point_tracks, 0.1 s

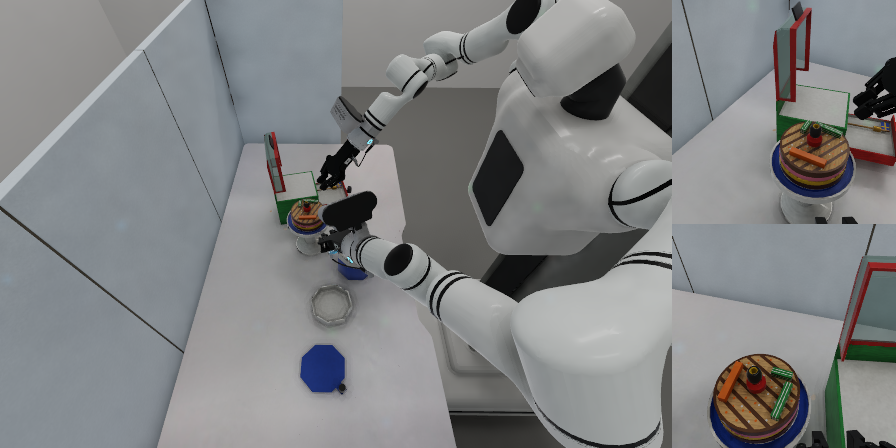R -36 -112 821, -61 64 46, -32 -73 60, 22. L -17 27 697, -37 -11 92, 87 -38 31, 16. Camera 730, 0 -64 -77
0: (350.5, 149.6, 0.766)
1: (324.9, 188.0, 0.809)
2: (320.5, 178.0, 0.834)
10: (350.4, 244.5, 0.587)
11: (335.5, 232.6, 0.703)
12: (321.9, 238.6, 0.692)

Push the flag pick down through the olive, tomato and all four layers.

0: (353.3, 150.0, 0.792)
1: (328.0, 186.7, 0.837)
2: (324.0, 177.0, 0.862)
10: (350.4, 244.6, 0.587)
11: (335.5, 232.7, 0.703)
12: (322.0, 238.6, 0.692)
